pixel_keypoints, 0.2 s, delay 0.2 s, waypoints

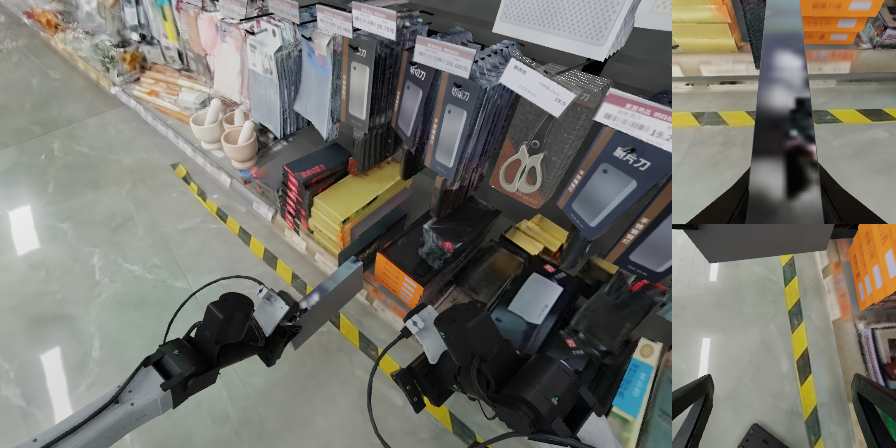R 141 236 618, -36 19 91, 78 -46 41, 98. L -93 208 732, 59 -3 80, 70 51 -50, 31. Camera 886, -2 -68 -73

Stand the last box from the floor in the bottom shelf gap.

R627720501556734500602670501 L414659512463638519457629498
